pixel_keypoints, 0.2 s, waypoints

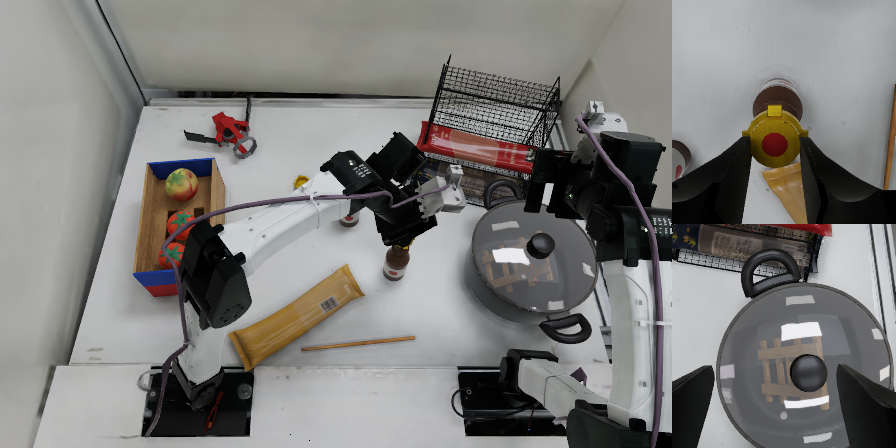R 369 -53 769, 9 -38 92, 99 8 -6, 79. L 131 18 876, 59 34 73, 11 86 -50, 32. Camera 951, 1 -49 -87

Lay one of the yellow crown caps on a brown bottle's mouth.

R746493500686450500748456500 L533479504569529506565497502
